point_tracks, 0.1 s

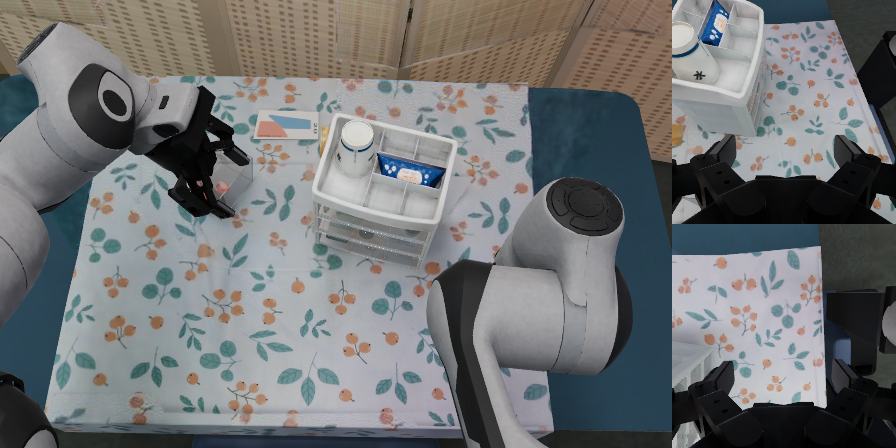R 223 127 867, -1 44 90, -9 89 -44, 85. L -150 -55 938, 59 46 66, -17 87 -46, 85. Camera 1142, 1 -42 -91
0: (521.9, 285.4, 0.759)
1: (497.2, 280.8, 0.890)
2: (498.8, 353.7, 0.844)
10: (174.6, 142.6, 0.859)
11: (226.8, 217.3, 0.914)
12: (244.1, 157.8, 0.962)

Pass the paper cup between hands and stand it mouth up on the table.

10: (188.1, 128.4, 0.877)
11: (243.5, 201.3, 0.924)
12: (261.2, 143.2, 0.971)
